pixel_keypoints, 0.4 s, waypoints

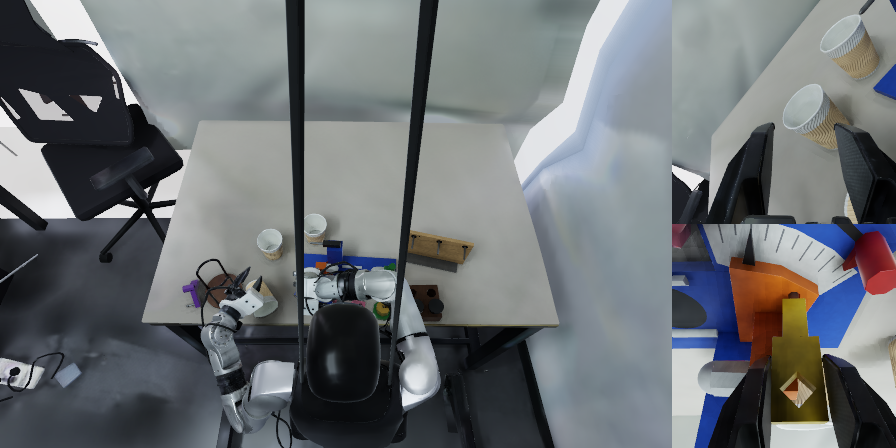R -57 138 1067, 5 1 100, -100 -4 5, 25. L -205 130 984, 35 -70 62, 64 66 40, 35. Camera 1061, -2 -51 -86

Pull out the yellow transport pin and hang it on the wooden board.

R473578472486570475473569475 L395637500428587502410566498
